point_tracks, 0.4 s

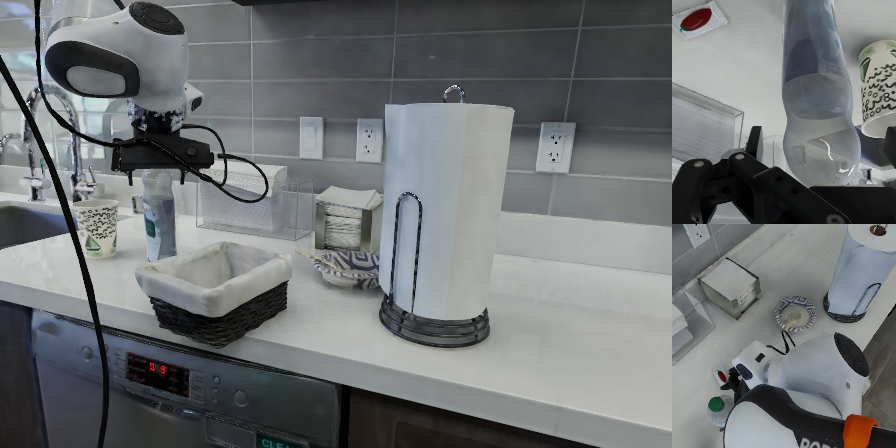R -355 -83 806, -33 57 75, -90 6 -44, 88. Camera 290, 3 -97 -23
0: (156.9, 138.0, 0.716)
1: (186.0, 181.8, 0.829)
2: (126.4, 182.8, 0.782)

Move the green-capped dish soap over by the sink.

0: (157.2, 138.1, 0.717)
1: (175.2, 181.9, 0.822)
2: (139.5, 182.7, 0.793)
